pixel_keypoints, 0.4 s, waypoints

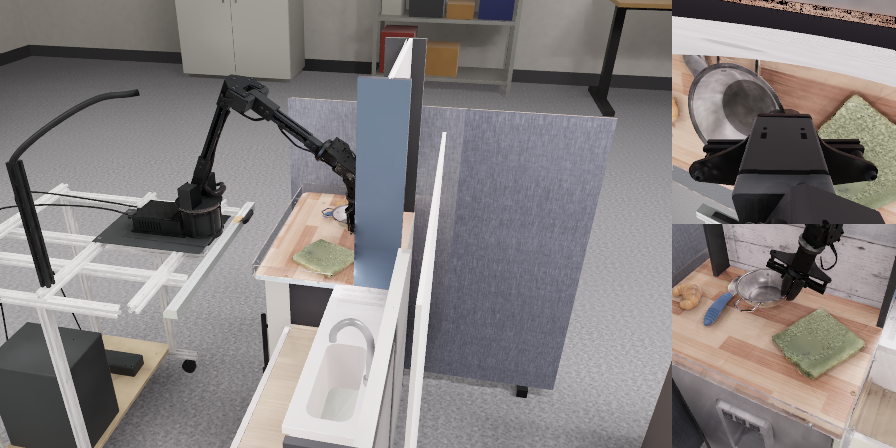R 37 3 1277, 1 66 75, -6 75 -66, 5. Camera 660, 0 -88 -48

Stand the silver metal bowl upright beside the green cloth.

R520453510518506508518516511
